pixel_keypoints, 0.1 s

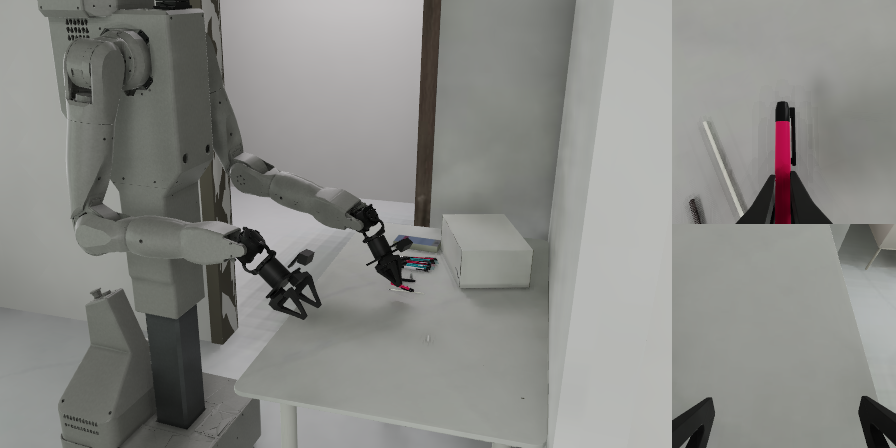R -62 199 1554, 71 69 -11, -35 20 -92, 89. L 182 171 1931, 46 88 -10, -66 26 -71, 9. Base. Camera 869, 0 -94 -34

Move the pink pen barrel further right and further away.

L544539491561596493564593490 B500500501
